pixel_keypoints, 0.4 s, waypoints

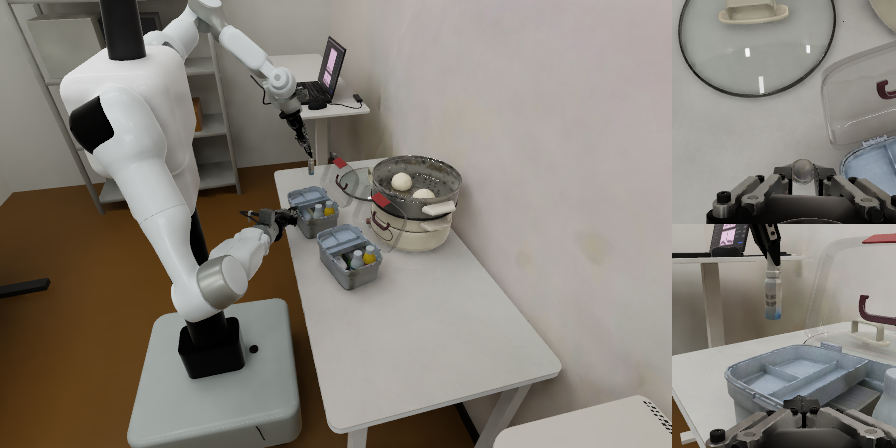R -137 -59 1299, 32 -39 86, 94 19 -27, 0. L -96 -263 1389, 32 69 65, 13 64 -75, 19. Camera 822, 0 -80 -59

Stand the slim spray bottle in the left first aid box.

R447495501459475501464477501 L459378427472423434471418428
